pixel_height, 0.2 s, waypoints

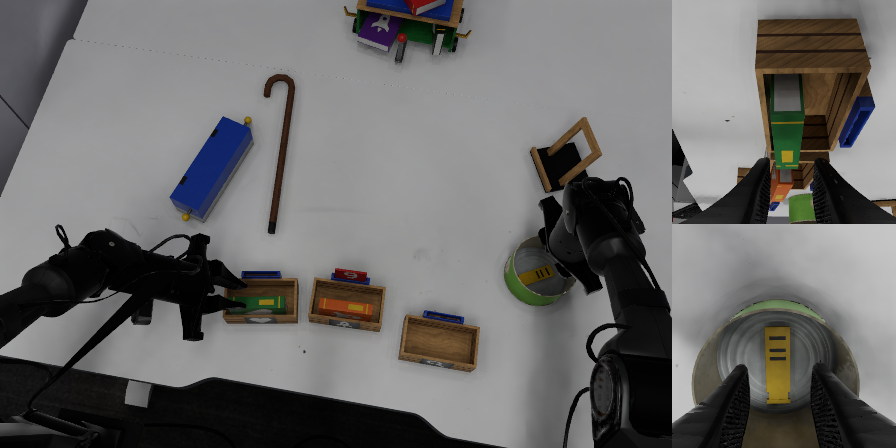R 338 859 302, 16 99 5, 33 0 -94, 30. L -145 848 240, 63 78 3, -1 -3 100, 23. Camera 944, 0 92 38, 100 0 0

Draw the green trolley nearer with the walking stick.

R563255094501500499499 L223280104523504507499
